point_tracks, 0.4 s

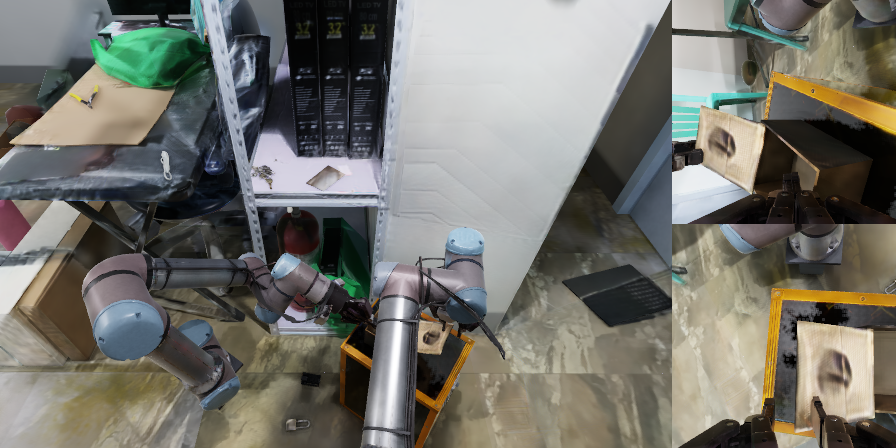R 301 270 1030, 10 76 65, -85 -27 45, 34. L 110 278 1118, 83 53 16, -47 52 71, 0. Camera 1472, 0 -72 -70
0: (456.8, 298.8, 0.952)
1: (462.9, 332.4, 1.018)
2: (442.3, 324.2, 1.042)
10: (339.7, 301.5, 1.099)
11: (373.2, 324.2, 1.125)
12: (377.1, 321.7, 1.111)

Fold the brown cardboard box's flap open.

0: (467.2, 313.5, 0.968)
1: (468.9, 344.5, 1.038)
2: (448.7, 335.3, 1.060)
10: (339.7, 301.5, 1.099)
11: (373.2, 324.2, 1.126)
12: (377.1, 321.7, 1.111)
